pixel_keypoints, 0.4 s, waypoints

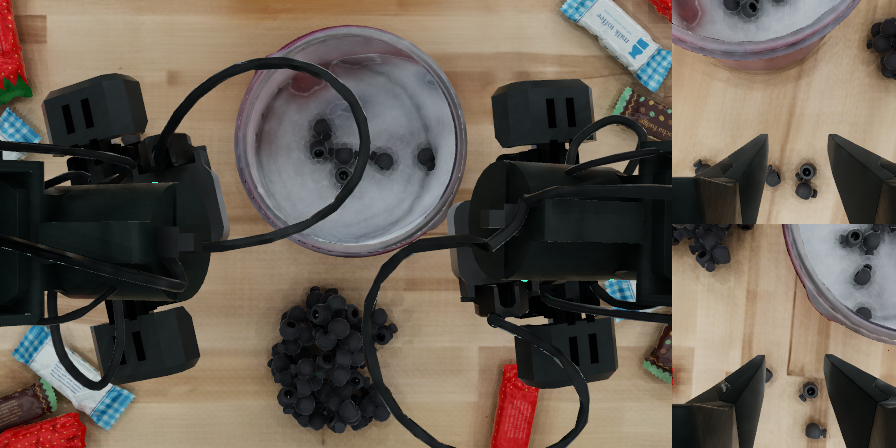R 114 8 620, -35 4 94, -9 -100 1, 31. L -113 0 622, 33 -5 94, 22 97 -2, 32. Camera 713, 1 -2 -100

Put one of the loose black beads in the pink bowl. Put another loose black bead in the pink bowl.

R768561583693616575682507576 L194599573291613568263510566
